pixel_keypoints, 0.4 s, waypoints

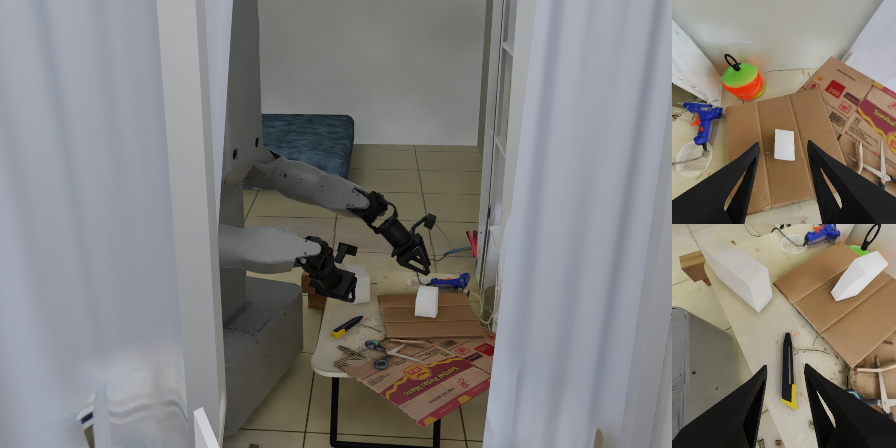R 21 181 1982, 36 53 77, 82 21 -53, 44. L 230 110 2027, 67 73 13, -18 33 -93, 56. Camera 940, 0 -94 -34

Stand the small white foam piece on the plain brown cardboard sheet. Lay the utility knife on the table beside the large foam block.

done
